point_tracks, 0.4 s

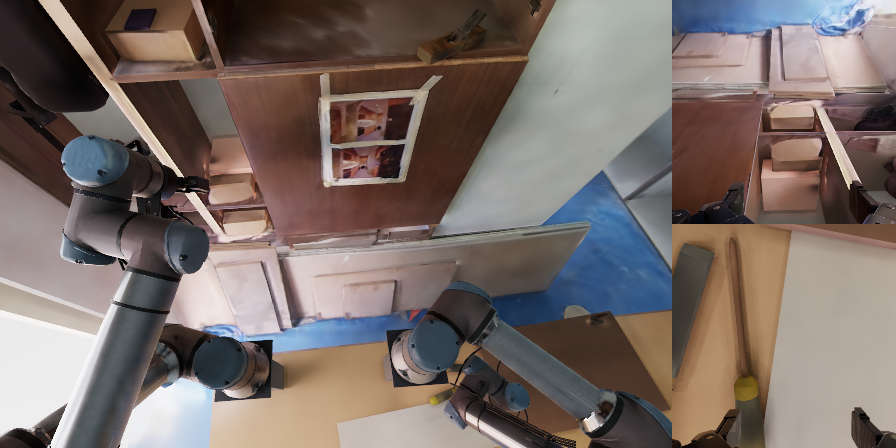R 507 706 1217, -19 55 81, 31 82 -48, 87. L -372 -84 768, -3 3 100, -100 5 -3, 87. Camera 1489, -2 -49 -87
0: (483.1, 401.6, 1.119)
1: (458.5, 389.7, 1.242)
2: (472.6, 419.7, 1.191)
10: (159.5, 182.1, 0.648)
11: (163.5, 191.2, 0.766)
12: (207.3, 189.1, 0.770)

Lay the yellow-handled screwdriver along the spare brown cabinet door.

0: (467.0, 390.0, 1.135)
1: (443.0, 379.7, 1.256)
2: (457.0, 408.8, 1.205)
10: (159.5, 182.1, 0.648)
11: (163.3, 191.2, 0.766)
12: (207.5, 189.0, 0.770)
